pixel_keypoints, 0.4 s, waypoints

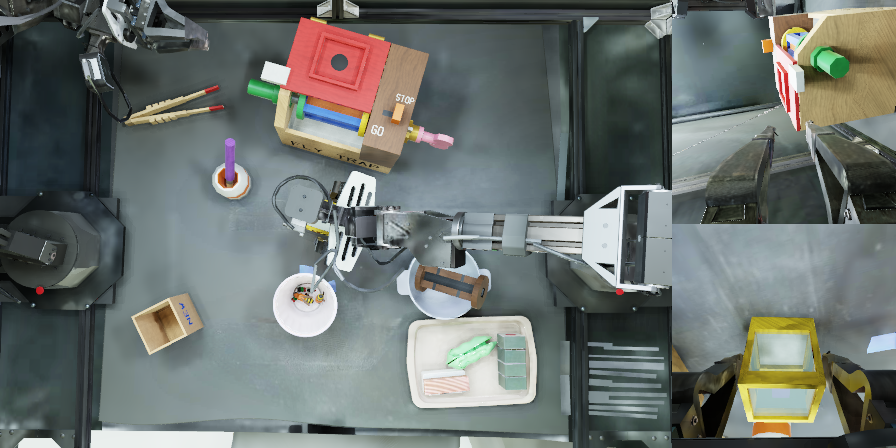R -16 -8 878, -41 -6 91, -28 96 -6, 64. L -192 -262 723, 95 29 13, -13 -2 99, 21. Camera 910, 0 -6 -100

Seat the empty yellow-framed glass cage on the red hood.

R522500500495469499486518501 L281182502367232499364219505
